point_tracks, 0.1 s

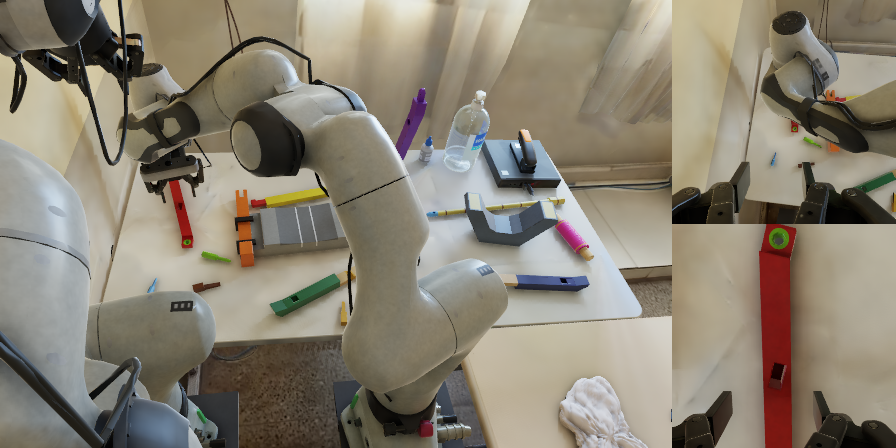R -400 -70 1216, -6 69 72, -93 23 -30, 70. L -325 -195 675, -15 29 94, 98 -11 19, 48. Camera 922, 7 -67 -74
0: (170.0, 159.3, 1.129)
1: (196.7, 192.7, 1.229)
2: (160.6, 200.1, 1.202)
10: (74.5, 28.4, 0.561)
11: (130.7, 84.8, 0.681)
12: (79.6, 87.4, 0.668)

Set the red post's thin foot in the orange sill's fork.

0: (169.5, 163.4, 1.146)
1: (195.7, 195.2, 1.248)
2: (160.3, 202.5, 1.221)
10: (74.5, 28.3, 0.561)
11: (130.8, 84.7, 0.681)
12: (79.6, 87.3, 0.668)
